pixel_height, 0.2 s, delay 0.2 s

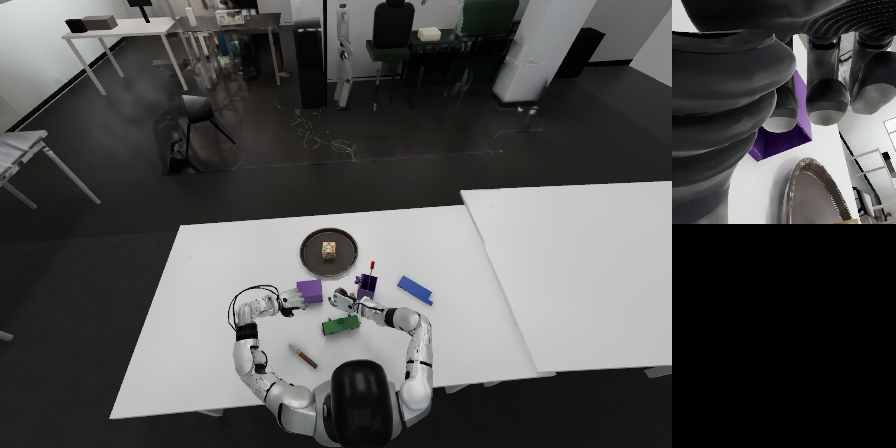R 8 999 465, 0 63 78, 100 -2 3, 76, tips -14 -58 135, -15 -151 127, 4 -79 86, 19 -84 84, 33 -87 74. L -154 936 379, 1 100 4, 87 -3 48, 33, tips -13 73 136, -14 120 135, -1 79 85, 14 83 83, 28 83 77. Camera 1062, -1 77 64, 100 2 0

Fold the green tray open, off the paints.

R343293053499504501504t500500500i500501500m500500500r500500500 L297311127500500500502t500500500i500500500
